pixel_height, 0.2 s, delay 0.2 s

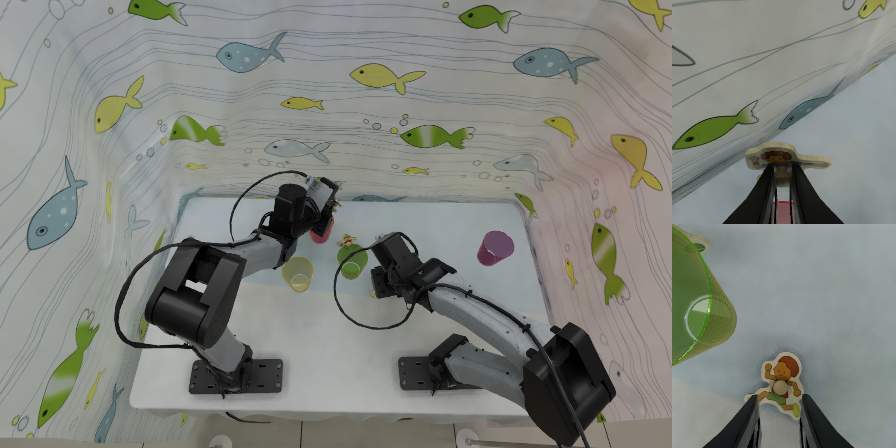R 134 817 322, -11 90 42, 97 0 24, 26. L -6 767 499, 53 46 71, 80 2 -60, 12. Camera 891, 1 87 50, 100 -2 0

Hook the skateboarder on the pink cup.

R386277074500500500499 L326212098495500503496
